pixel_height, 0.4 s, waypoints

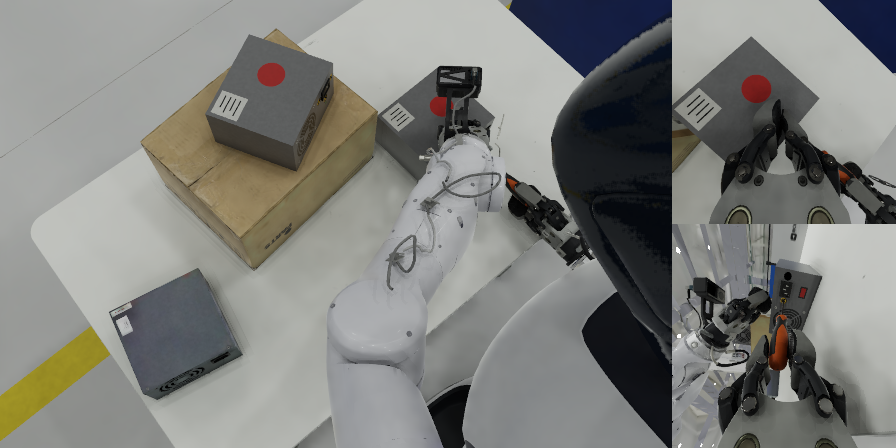R 314 1020 448, -66 0 75, 13 98 12, 24. L 214 975 557, 17 64 75, 99 -13 -11, 0. Camera 1082, 0 93 36, 100 0 0

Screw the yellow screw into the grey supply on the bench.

R529200062517500480476 L469129125494498501500
